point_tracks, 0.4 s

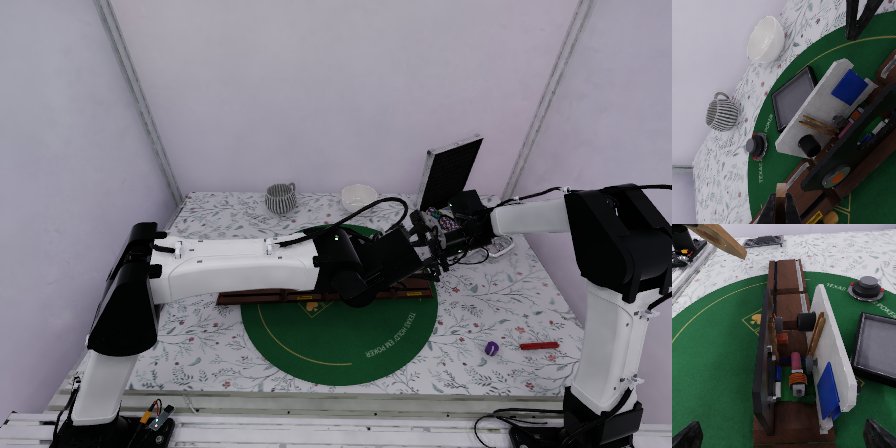R 161 82 748, -92 33 22, -3 -61 79, 95. L 36 64 643, 3 -16 99, 57 81 11, 5. Camera 655, 0 -76 -65
0: (454.5, 242.7, 0.722)
1: (408.9, 276.6, 0.703)
2: (399.3, 242.7, 0.793)
10: (356.0, 273.8, 0.525)
11: (357.4, 260.4, 0.645)
12: (350.3, 250.4, 0.642)

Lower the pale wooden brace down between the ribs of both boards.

0: (452.2, 243.7, 0.735)
1: (407.2, 276.2, 0.713)
2: (397.1, 241.5, 0.801)
10: (359.7, 258.9, 0.540)
11: (358.1, 244.8, 0.659)
12: (349.9, 240.0, 0.657)
